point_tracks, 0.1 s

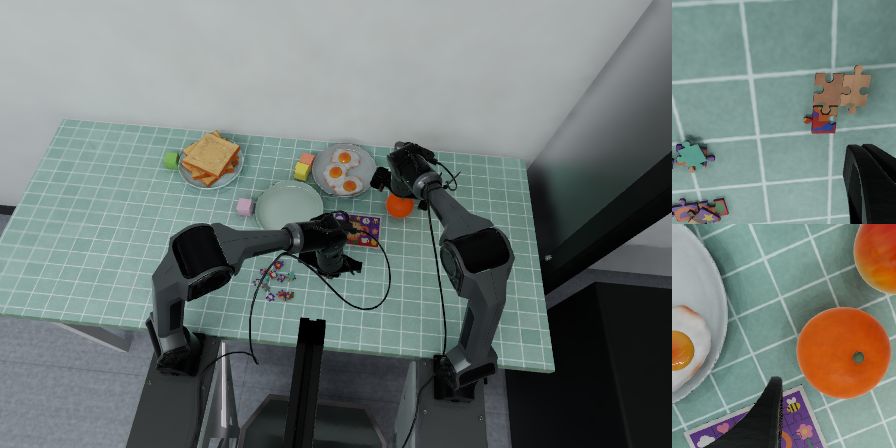R 165 -72 1032, 10 25 96, 88 43 -21, 99. L -14 119 998, -2 47 89, 98 16 -7, 0. Camera 979, 2 -46 -89
0: (404.2, 178.1, 0.917)
1: (380.2, 185.7, 1.045)
2: (423.4, 205.4, 1.020)
10: (330.4, 253.2, 0.891)
11: (334.3, 273.8, 0.997)
12: (326.2, 272.4, 0.998)

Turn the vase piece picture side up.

0: (404.3, 178.1, 0.917)
1: (380.2, 185.6, 1.045)
2: (423.7, 205.4, 1.020)
10: (330.3, 252.6, 0.888)
11: (334.4, 273.1, 0.994)
12: (326.3, 271.7, 0.995)
